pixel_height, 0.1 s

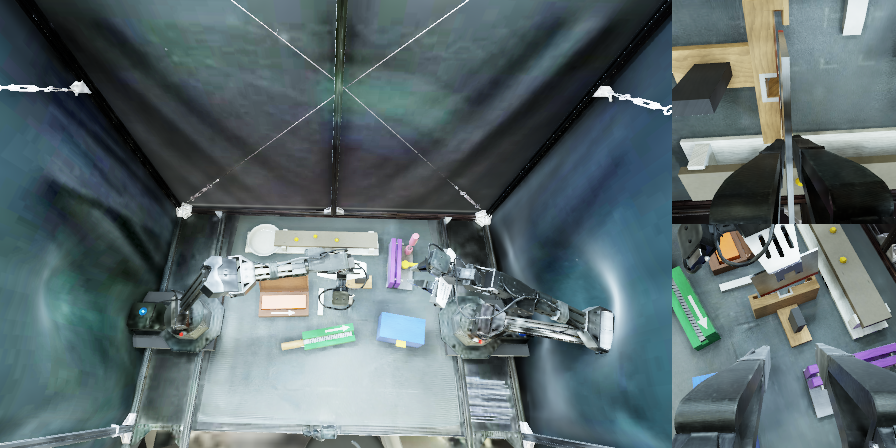R 227 925 299, -73 63 28, 34 -2 94, 29. L 38 1112 374, 1 98 17, -100 1 2, 4. Camera 1239, 1 90 44, 100 -2 0

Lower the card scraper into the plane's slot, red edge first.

R409276301499500496501 L343272123500499500496
